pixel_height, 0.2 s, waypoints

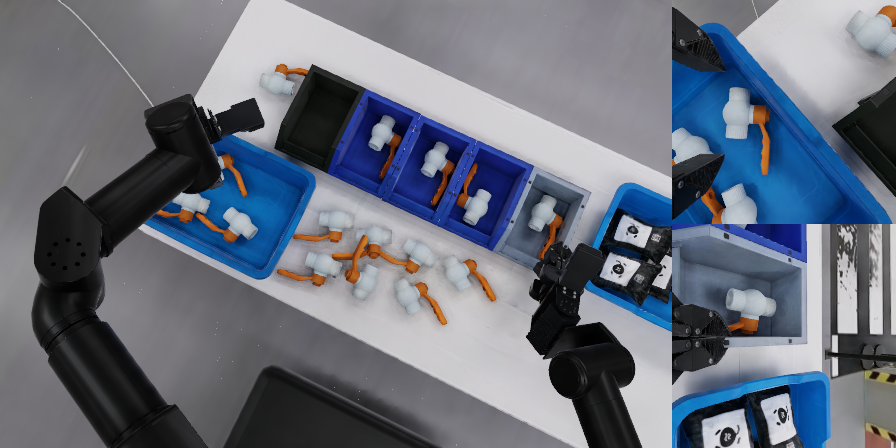R 437 1345 209, 31 71 64, 90 0 -43, 3. L -251 1322 386, -4 100 9, 38 10 -92, 88. Camera 1410, 0 98 19, 100 0 0

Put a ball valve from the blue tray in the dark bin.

R560250065500500500497 L207160078502501501501
